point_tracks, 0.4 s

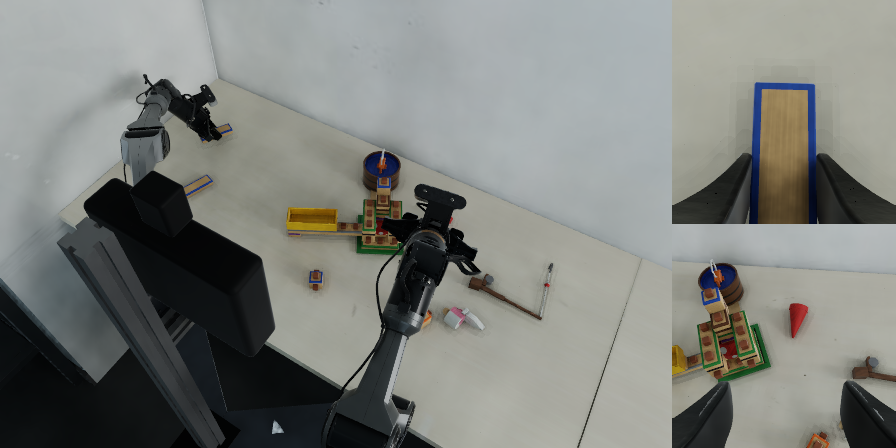R 172 9 1005, 21 -21 96, 93 35 -13, 57. L -359 -273 1643, 46 33 83, 46 70 -54, 31. Camera 1176, -1 -61 -79
0: (427.5, 244.9, 0.891)
1: (411.0, 221.5, 1.010)
2: (451.3, 236.4, 1.000)
10: (187.5, 111.7, 1.544)
11: (217.9, 137.2, 1.630)
12: (211.9, 126.7, 1.657)

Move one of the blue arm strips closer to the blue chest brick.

0: (427.4, 244.9, 0.891)
1: (410.8, 221.5, 1.011)
2: (451.5, 236.4, 1.000)
10: (186.7, 110.5, 1.539)
11: (215.1, 133.6, 1.633)
12: (212.8, 129.5, 1.643)
